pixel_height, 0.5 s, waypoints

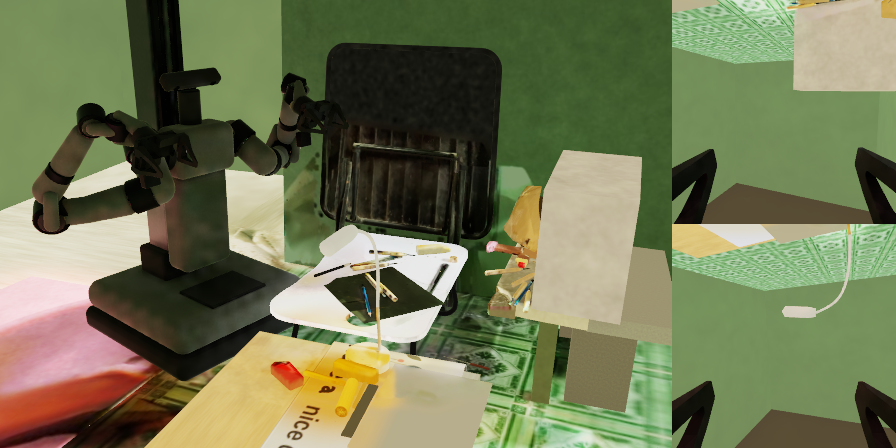R -349 399 1454, 70 38 -61, 67 -5 74, 89. L -5 393 1843, 70 36 -62, 66 2 75, 89. Base. Camera 781, 0 34 94, 100 0 0

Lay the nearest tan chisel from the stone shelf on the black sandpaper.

R177168382500500500499 L334128387 B524504481
